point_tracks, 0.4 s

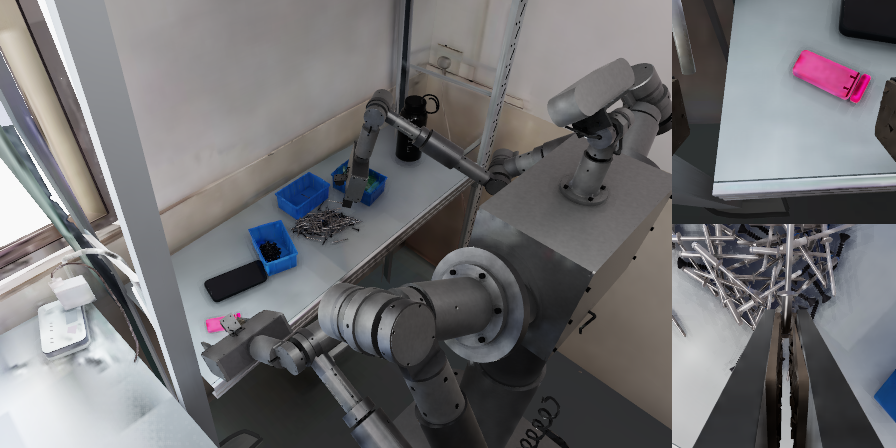R 32 -61 1383, -20 66 72, 9 -72 69, 2. L -230 230 1010, -54 7 84, 72 -47 51, 78. Camera 977, 0 -73 -68
0: (357.5, 170.9, 1.296)
1: (347.2, 205.0, 1.376)
2: (347.8, 199.5, 1.391)
10: (247.4, 343.2, 0.909)
11: (244.0, 321.8, 1.035)
12: (204.3, 349.7, 0.985)

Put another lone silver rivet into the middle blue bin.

0: (349.0, 151.9, 1.304)
1: (333.2, 184.3, 1.383)
2: (333.2, 179.3, 1.396)
10: (247.4, 343.0, 0.909)
11: (244.0, 321.7, 1.035)
12: (204.3, 349.7, 0.985)
